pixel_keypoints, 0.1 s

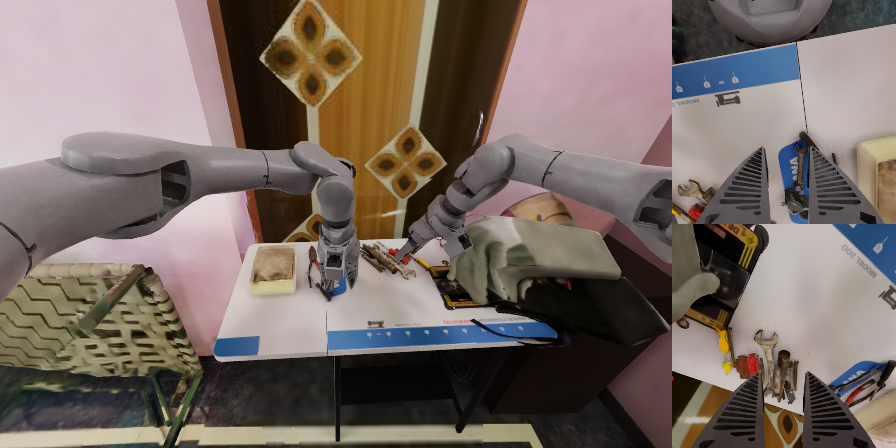R 212 91 820, -26 55 80, -82 32 -48, 56. L 9 162 748, 2 71 70, -99 -5 9, 56. Base. Camera 632, 0 -84 -54

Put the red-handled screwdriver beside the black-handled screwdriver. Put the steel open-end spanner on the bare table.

R590514500577539497562551503 L503547500491586500515589501 B510500500
